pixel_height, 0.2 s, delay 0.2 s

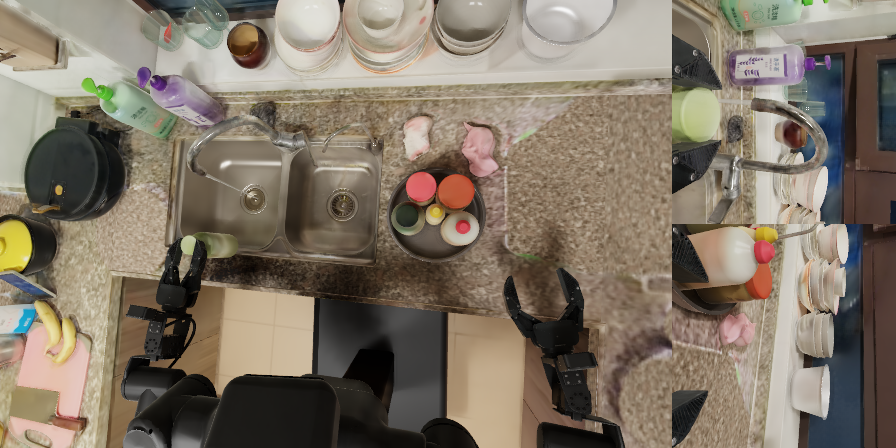R 232 847 -47, -18 26 95, 98 0 18, 93. L -563 794 10, 10 20 97, 99 0 -11, 48. Camera 1019, -23 97 6, 97 23 0

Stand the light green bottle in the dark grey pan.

R536269172500500500500 L235237222502542499455
